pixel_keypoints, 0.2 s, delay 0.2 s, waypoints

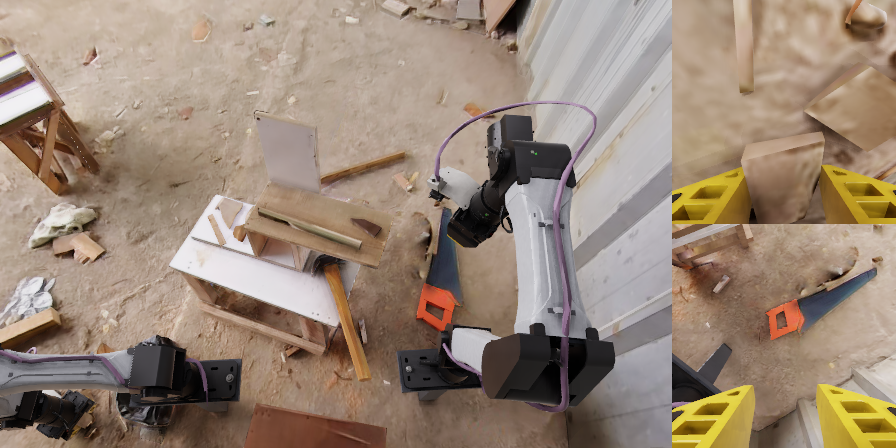R 235 3 731, -8 32 94, 62 -72 30, 35. L -639 489 1014, 1 53 85, 43 -76 48, 37. Camera 1132, 0 -53 -85

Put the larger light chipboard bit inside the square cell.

R658466499621517501635488498 L212776472248774472235801477
